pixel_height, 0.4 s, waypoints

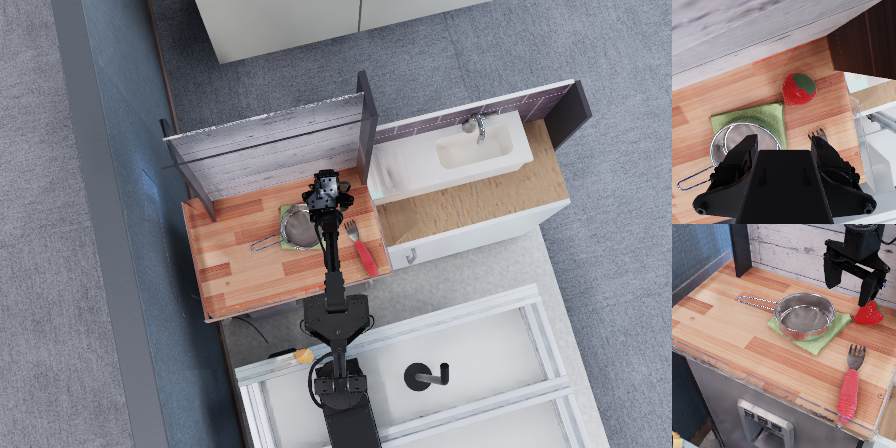R -11 1351 316, 1 100 0, 100 -1 -8, 51. Camera 1438, 0 98 20, 100 0 0

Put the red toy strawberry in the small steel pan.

R340188062500498500500
